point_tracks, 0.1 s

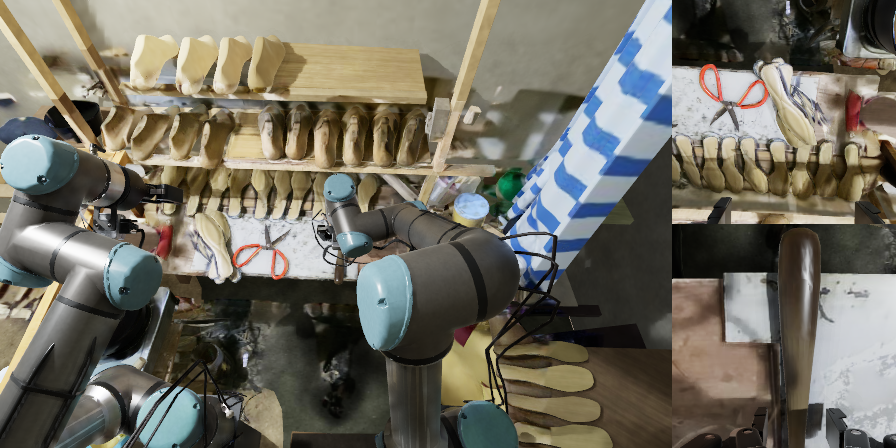R 16 59 1188, 2 47 88, -100 -5 5, 45. L -366 -51 793, 3 8 100, -100 -2 4, 88. Camera 1047, -1 -56 -83
0: (340.8, 224.9, 1.082)
1: (351.8, 243.7, 1.187)
2: (330.7, 242.6, 1.190)
10: (123.2, 189.4, 0.673)
11: (131.6, 198.8, 0.795)
12: (183.2, 199.8, 0.791)

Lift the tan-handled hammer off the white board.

0: (341.1, 225.8, 1.085)
1: (345.5, 244.2, 1.190)
2: (337.5, 243.8, 1.191)
